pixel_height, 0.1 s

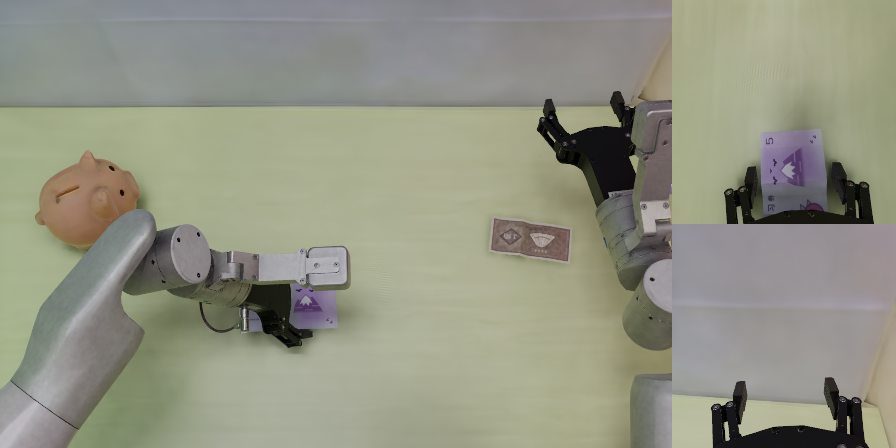R 281 849 404, -13 28 95, 99 1 13, 71. L -45 1005 215, 51 86 3, 5 0 -100, 71. Camera 1027, 0 95 30, 100 0 0

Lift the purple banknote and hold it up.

L297304013500500501500
